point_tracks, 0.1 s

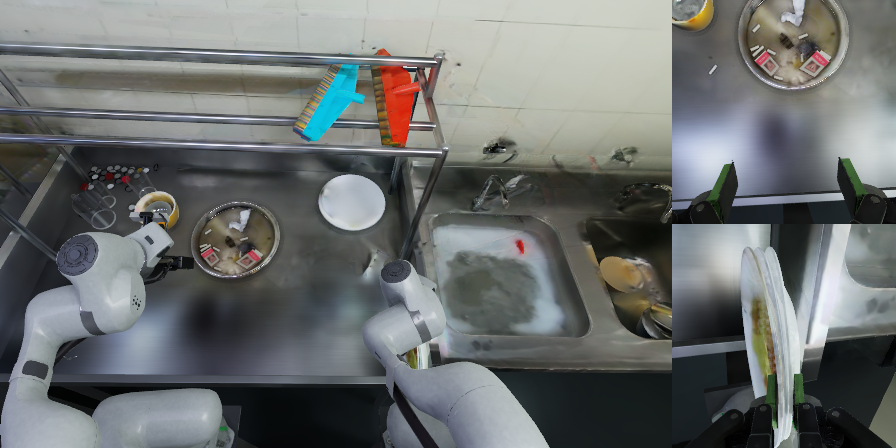R 232 316 1048, 30 62 72, 95 -25 -18, 15. L -418 104 938, 1 15 99, 100 -1 -1, 87. Camera 1212, 3 -57 -82
0: (411.2, 316.4, 0.962)
1: (411.3, 336.1, 1.052)
2: (423.7, 333.7, 1.045)
10: (147.8, 262.4, 0.819)
11: (193.0, 264.5, 0.937)
12: (151.2, 264.8, 0.938)

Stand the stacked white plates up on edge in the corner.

0: (410.5, 317.4, 0.966)
1: (413.5, 336.6, 1.055)
2: (420.5, 335.3, 1.051)
10: (147.8, 262.4, 0.819)
11: (193.1, 264.4, 0.937)
12: (151.1, 264.8, 0.938)
